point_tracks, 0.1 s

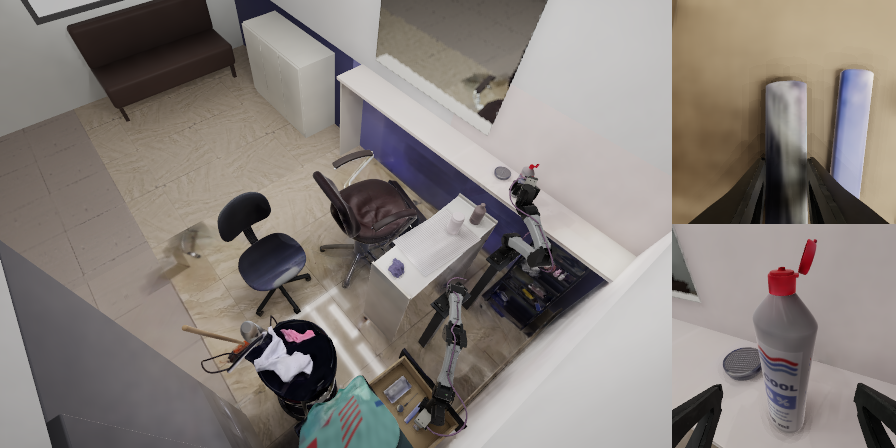R 1047 -222 2015, 45 -63 63, 89 38 -25, 88. L 415 920 1731, -26 76 59, -73 -56 40, 26. Camera 2139, 0 -57 -82
0: (522.9, 196.5, 1.939)
1: (515.6, 180.4, 2.029)
2: (535.7, 187.2, 2.001)
10: (434.2, 406.1, 1.661)
11: (419.5, 414.2, 1.741)
12: (427.5, 421.7, 1.722)

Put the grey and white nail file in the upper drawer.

0: (522.9, 196.5, 1.939)
1: (515.5, 180.3, 2.029)
2: (535.8, 187.2, 2.001)
10: (432.3, 407.9, 1.666)
11: (418.8, 419.0, 1.735)
12: (422.2, 422.3, 1.727)
